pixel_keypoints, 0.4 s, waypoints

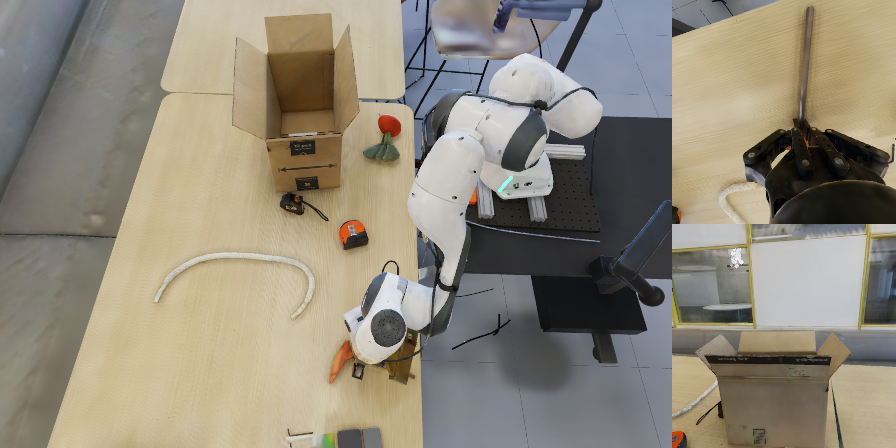R 61 349 1129, -10 44 89, -31 84 -45, 9. Camera 1175, 0 -47 -88

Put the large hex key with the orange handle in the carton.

R528606395523618406519629410
